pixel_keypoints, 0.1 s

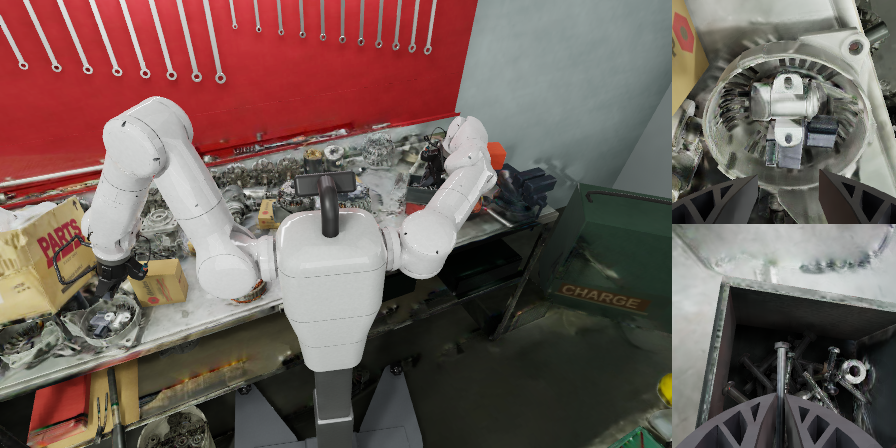R 331 -150 1429, -40 58 71, 14 -73 67, 4. L -588 181 1006, -37 68 63, -3 67 -74, 39. Camera 958, 0 -76 -65

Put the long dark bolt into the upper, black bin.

R607408504588443507588439501 L278561500272618497284587503
